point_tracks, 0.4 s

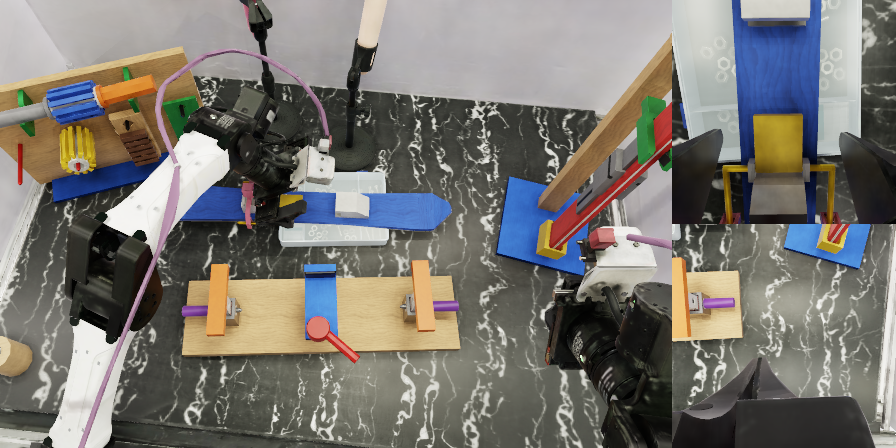R 264 109 618, 0 -41 91, 100 0 0, 0. L -79 -42 930, 60 37 71, -6 91 -42, 87. Camera 893, 1 -41 -91
0: (601.2, 382.8, 0.508)
1: (545.8, 313.8, 0.618)
2: (562.4, 313.8, 0.618)
10: (244.8, 171.6, 0.845)
11: (289.9, 227.5, 0.907)
12: (295.4, 175.1, 0.953)

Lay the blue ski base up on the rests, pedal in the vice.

10: (253.5, 176.4, 0.859)
11: (297.6, 230.4, 0.924)
12: (301.8, 178.0, 0.968)
